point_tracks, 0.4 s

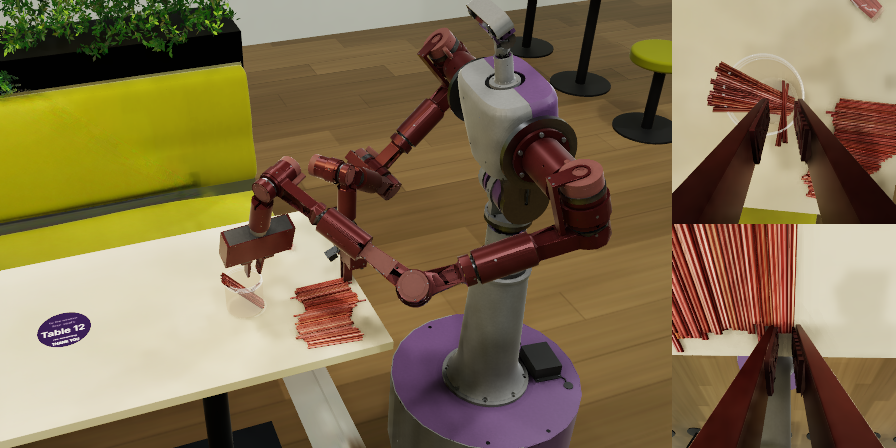R 26 129 2009, 0 83 56, -36 -52 78, 10. L -195 107 1849, -16 59 79, 89 -26 37, 20. Base. Camera 1255, 0 -83 -56
0: (346.5, 236.1, 1.942)
1: (348.4, 278.1, 1.997)
2: (344.1, 271.3, 2.020)
10: (257.1, 240.0, 1.755)
11: (260.9, 266.9, 1.857)
12: (245.1, 271.7, 1.842)
base: (0.000, 0.000, 0.000)

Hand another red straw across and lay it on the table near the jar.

0: (346.4, 236.0, 1.941)
1: (347.6, 276.8, 2.000)
2: (344.7, 272.3, 2.016)
10: (260.5, 234.1, 1.734)
11: (264.9, 261.2, 1.837)
12: (248.9, 265.6, 1.823)
